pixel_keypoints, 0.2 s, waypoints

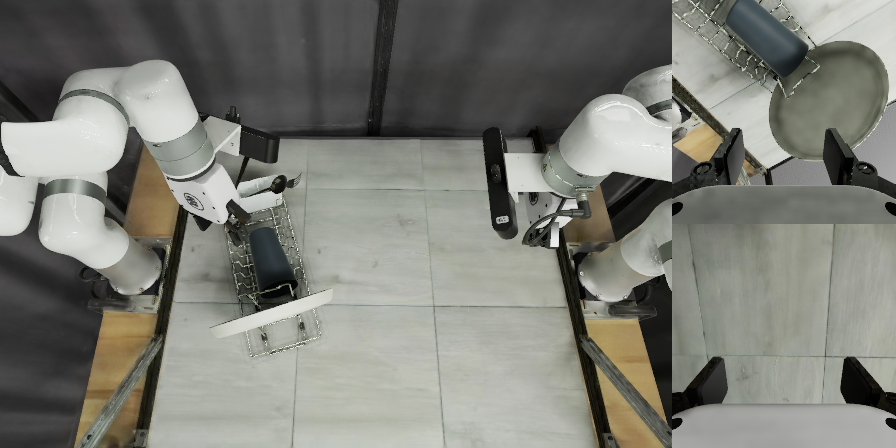R 340 -11 770, 4 37 93, -2 93 -37, 89. L -193 11 737, 11 63 77, 86 33 -39, 68. Camera 984, 0 -41 -91

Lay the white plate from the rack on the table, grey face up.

L373442517416521517378531474
